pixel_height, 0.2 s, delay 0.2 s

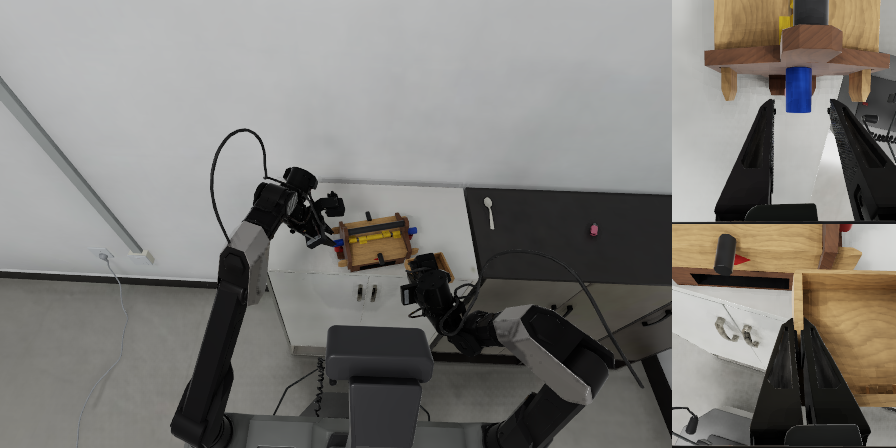R 185 834 415, -20 53 82, 97 0 24, 5. L -12 824 517, 57 81 9, 20 -4 -98, 34. Camera 927, 0 83 56, 100 0 0

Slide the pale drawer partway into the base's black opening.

R390287074503502501495 L331238103500500500501
